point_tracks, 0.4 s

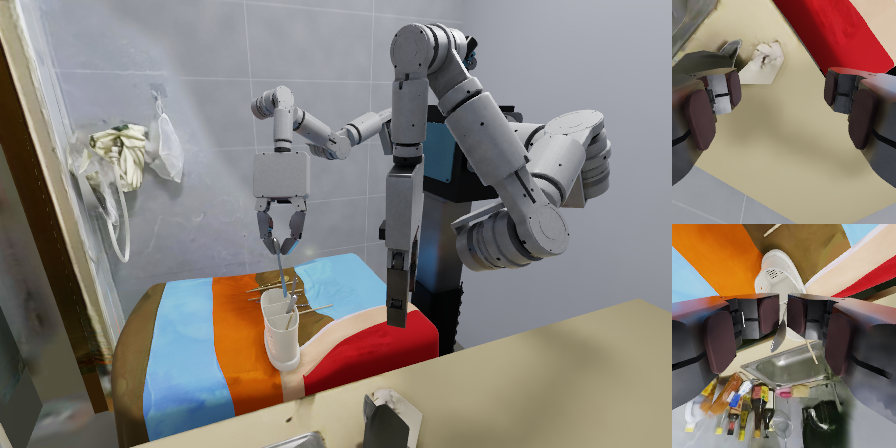R -154 82 920, 0 100 -7, 98 -1 -18, 18. L 132 156 658, 5 92 40, 37 -39 85, 102. Camera 631, 0 -94 -34
0: (281.1, 210.6, 0.928)
1: (274.0, 253.5, 0.923)
2: (286.9, 253.7, 0.916)
10: (404.3, 248.8, 0.610)
11: (407.8, 285.6, 0.710)
12: (395.7, 321.8, 0.607)

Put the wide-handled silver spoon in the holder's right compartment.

0: (277.4, 211.8, 0.934)
1: (270.0, 254.4, 0.930)
2: (282.7, 254.7, 0.923)
10: (405.1, 249.3, 0.609)
11: (408.3, 286.3, 0.708)
12: (396.6, 322.6, 0.605)
